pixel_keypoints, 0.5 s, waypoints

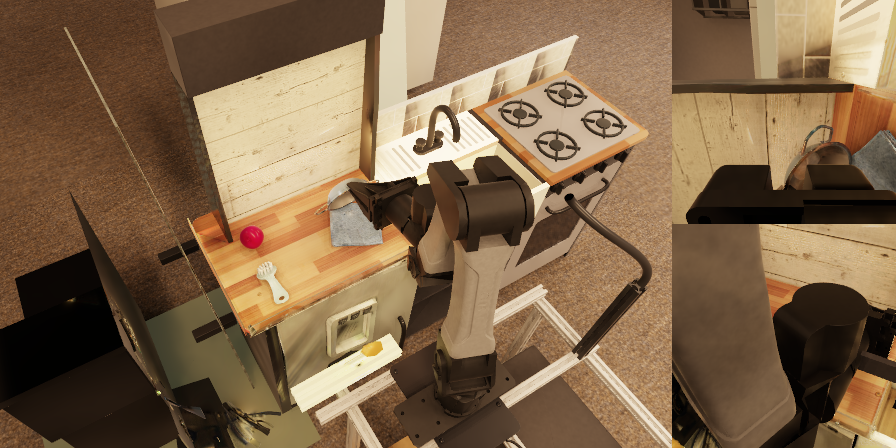R 31 -68 1010, -50 -61 62, 5 69 72, 4. Camera 860, 0 -61 -79

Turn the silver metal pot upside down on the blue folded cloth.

R554517503519452505519463501
